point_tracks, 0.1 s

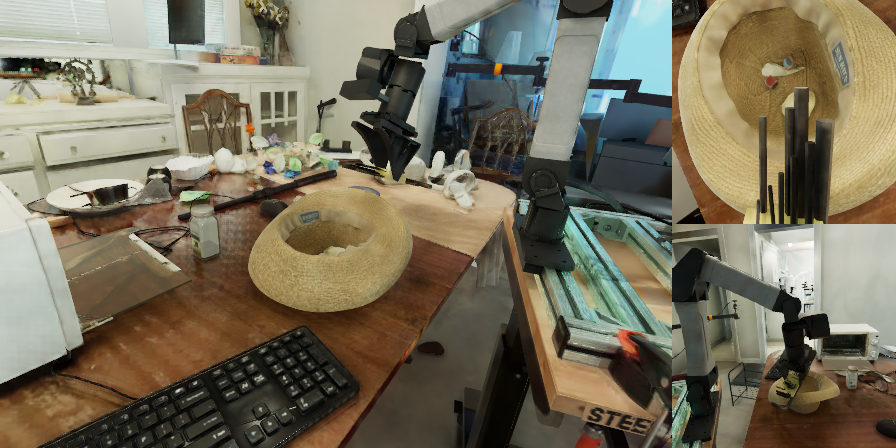R 106 -101 725, -35 93 9, -48 -27 83, 46. Camera 389, 5 -91 -41
0: (412.8, 114.2, 0.713)
1: (400.6, 175.4, 0.697)
2: (380.2, 170.3, 0.752)

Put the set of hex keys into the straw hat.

0: (400.9, 102.3, 0.686)
1: (382.1, 164.3, 0.687)
2: (374.1, 162.4, 0.703)
